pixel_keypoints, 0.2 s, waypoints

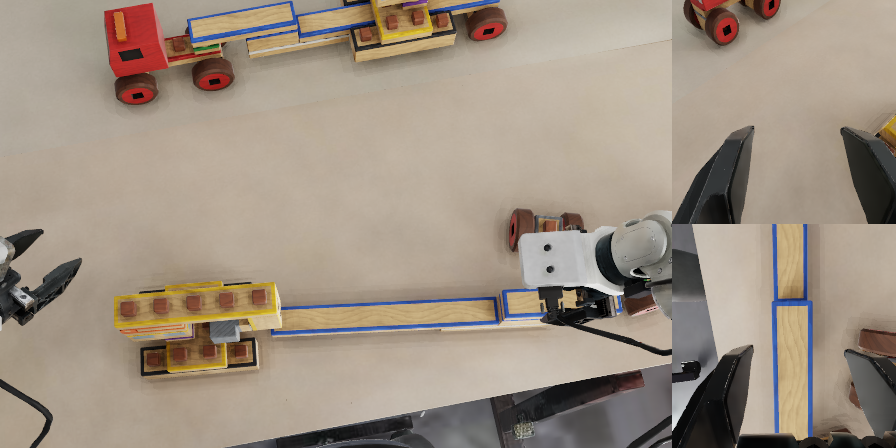R 219 69 844, -36 32 88, -5 -94 33, 55. L -293 28 844, 49 -51 71, 82 54 -18, 49. Camera 929, 0 -32 -95

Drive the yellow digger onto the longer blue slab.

R803553517723655510713546512 L134642501247571500194512501
